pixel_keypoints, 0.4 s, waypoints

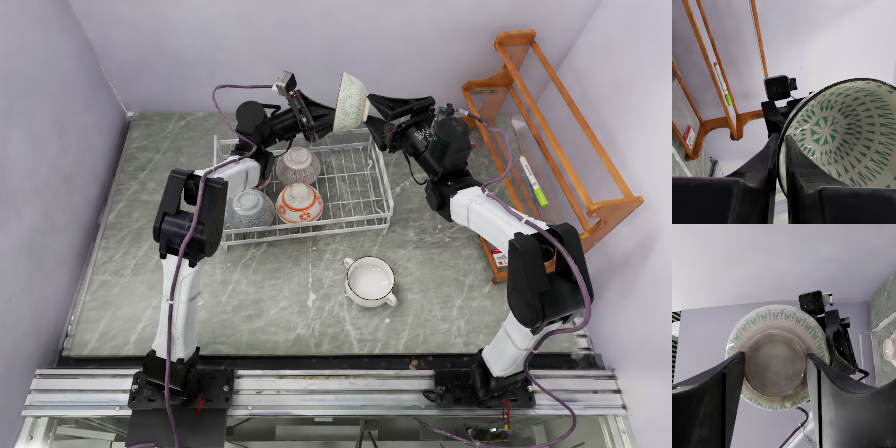R 75 -230 894, -51 -77 39, -11 50 86, 52. L 11 -229 944, 91 -42 3, -13 -36 -92, 7. Camera 967, 4 -52 -85

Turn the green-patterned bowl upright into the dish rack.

R571392499542301486533351508 L454374500504334503506342497
